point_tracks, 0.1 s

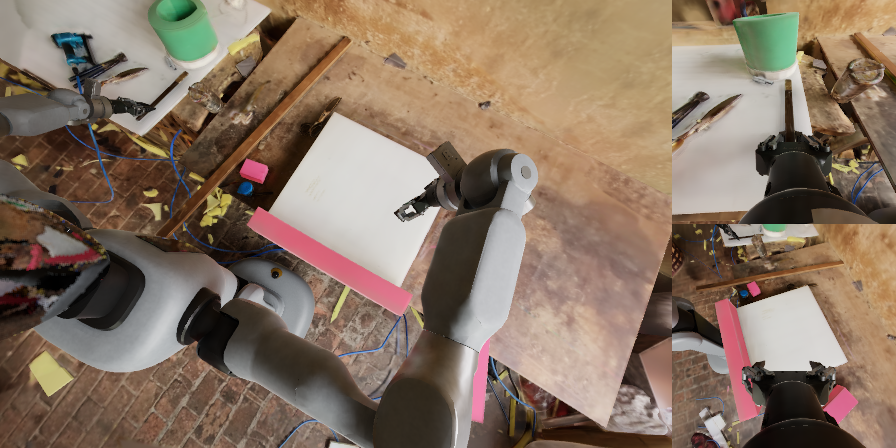R 184 -58 728, -20 2 98, 77 -61 16, 101. L -762 -482 1193, 35 -34 87, 85 52 -14, 23. Camera 1072, 0 -26 -97
0: (434.5, 195.7, 0.610)
1: (391.4, 215.6, 0.718)
2: (426.7, 186.8, 0.738)
10: (122.3, 106.7, 1.088)
11: (155.1, 109.4, 1.190)
12: (147.3, 104.7, 1.196)

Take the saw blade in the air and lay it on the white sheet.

0: (434.5, 195.7, 0.610)
1: (391.3, 215.7, 0.718)
2: (426.8, 186.8, 0.738)
10: (122.3, 107.6, 1.090)
11: (158.7, 112.5, 1.189)
12: (143.6, 103.5, 1.200)
